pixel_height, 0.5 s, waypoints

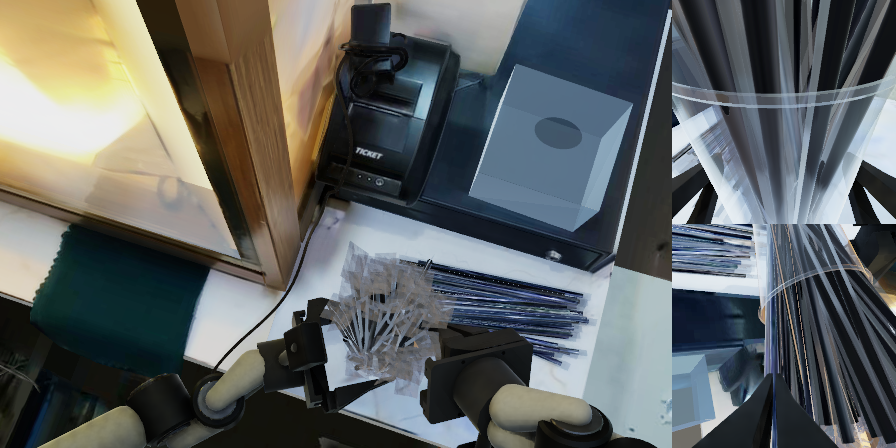R 104 806 152, -33 68 65, -94 -23 -24, 2. L 52 933 160, 98 8 20, 20 0 -98, 75. Camera 984, 0 95 31, 100 0 0

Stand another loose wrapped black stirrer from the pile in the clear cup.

R436332178501500501521 L378346051500500500493
